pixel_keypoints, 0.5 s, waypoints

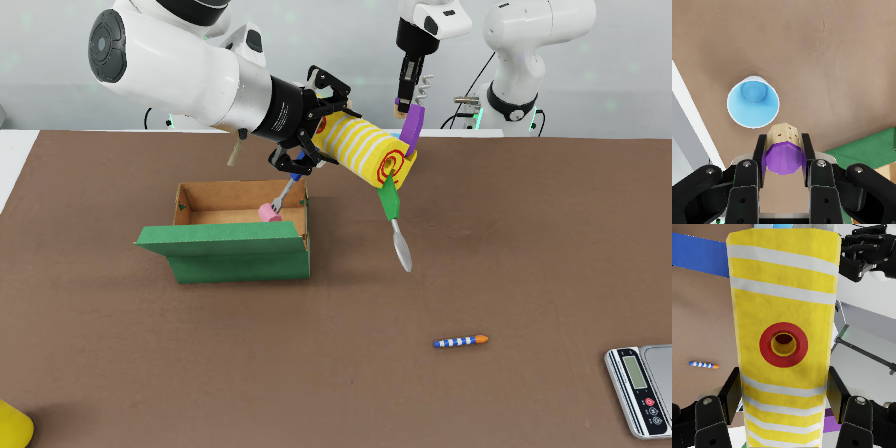R 12 -124 751, 68 14 72, 44 -86 -25, 68. L 132 -233 1000, -8 69 72, -26 68 -68, 30. Camera 896, 0 -59 -81

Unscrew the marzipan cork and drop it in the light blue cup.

R446334500501394493516349507 L567275569558351584562342561
